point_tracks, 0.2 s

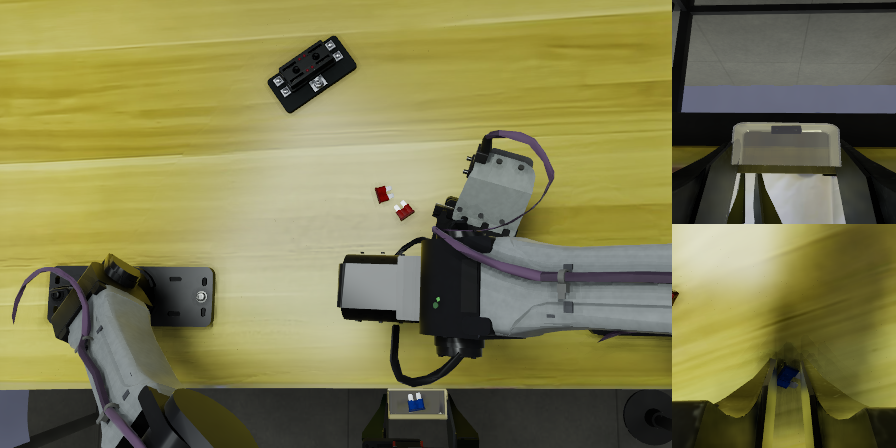R 135 47 670, 23 -24 94, 94 29 -15, 16. L 93 211 684, 8 -33 94, -100 1 9, 66. Camera 697, -10 -13 -99
0: (452.8, 306.5, 0.557)
1: (442.0, 261.4, 0.673)
2: (473.6, 271.2, 0.667)
10: (423.4, 488.5, 0.572)
11: (379.5, 409.2, 0.688)
12: (456.0, 410.2, 0.680)

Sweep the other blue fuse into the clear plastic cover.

0: (443.3, 333.8, 0.556)
1: (440.4, 286.9, 0.672)
2: (471.4, 297.1, 0.665)
10: (423.4, 488.5, 0.572)
11: (397.3, 409.4, 0.687)
12: (437.9, 410.0, 0.682)
